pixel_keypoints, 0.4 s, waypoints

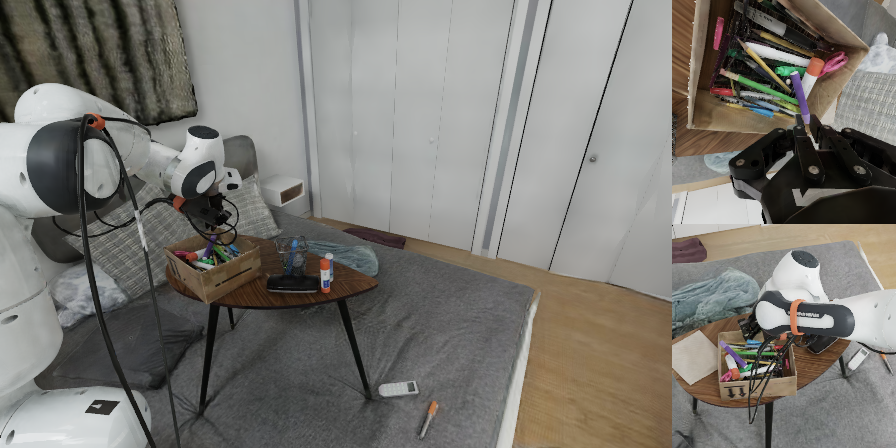R -385 4 1043, -21 64 74, -91 -40 8, 16. Camera 597, -1 -91 -41

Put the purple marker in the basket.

R376488510381526515367520504
